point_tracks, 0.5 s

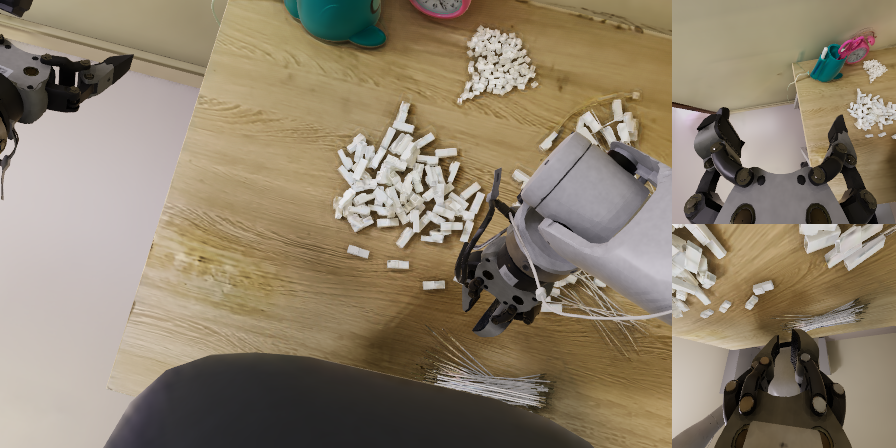R 158 96 968, -27 48 84, 76 64 -12, 15. L -253 -180 813, 30 -63 71, 92 38 -4, 121. Camera 1041, 0 -18 -98
0: (526.6, 262.8, 0.868)
1: (465.3, 300.2, 0.970)
2: (490.1, 320.7, 0.966)
10: (-9.2, 100.1, 0.727)
11: (134.1, 59.8, 0.810)
12: (-2.8, 3.7, 0.816)

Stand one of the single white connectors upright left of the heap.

0: (538.3, 264.2, 0.873)
1: (471.5, 283.5, 0.980)
2: (487.1, 311.8, 0.974)
10: (-9.1, 100.1, 0.727)
11: (134.2, 59.9, 0.810)
12: (-2.6, 3.6, 0.816)
